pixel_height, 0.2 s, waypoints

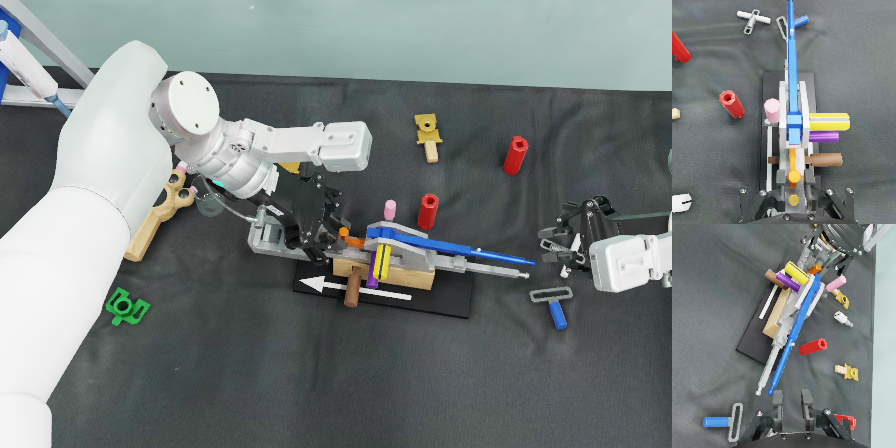R 234 806 378, -69 68 24, -21 -51 83, 18. L 0 857 417, 63 77 -11, -17 -1 -99, 17. Camera 955, 0 89 45, 100 0 0

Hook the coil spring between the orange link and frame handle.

R560240147504492484499 L336233098500500500499
